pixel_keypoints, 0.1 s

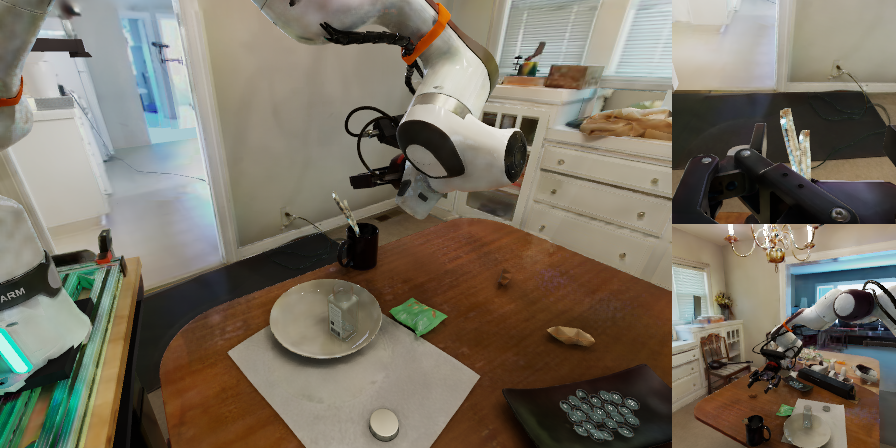R 70 -106 738, -51 -6 86, 83 -28 48, 87. Camera 485, -2 -89 -46

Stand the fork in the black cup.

R568425502511439499551425504
